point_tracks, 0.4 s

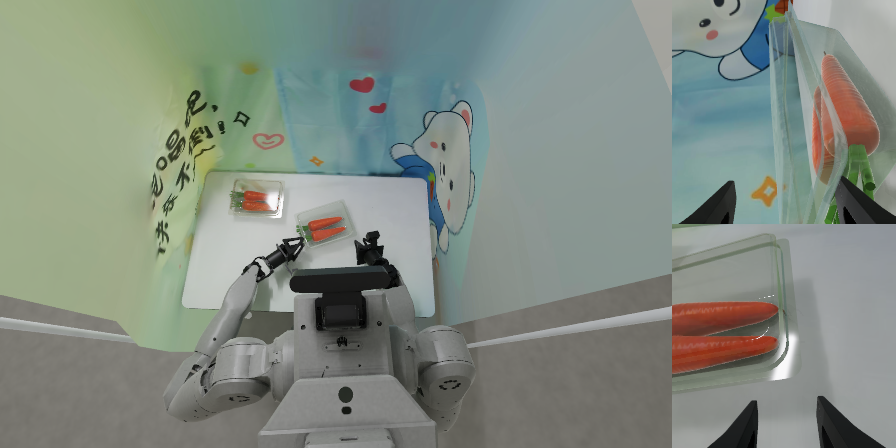R 94 69 1316, -38 -53 76, 93 -18 34, 32. L -135 72 1321, 80 -52 30, -8 41 91, 54. Camera 1343, 0 -35 -94
0: (374.6, 260.9, 1.225)
1: (354.1, 243.2, 1.308)
2: (366.3, 240.5, 1.325)
10: (274.9, 259.7, 1.285)
11: (301.4, 245.8, 1.355)
12: (301.1, 239.0, 1.288)

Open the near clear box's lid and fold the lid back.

0: (373.5, 261.2, 1.225)
1: (353.2, 243.3, 1.307)
2: (365.3, 240.7, 1.324)
10: (275.3, 258.6, 1.276)
11: (302.1, 245.0, 1.345)
12: (301.6, 237.6, 1.279)
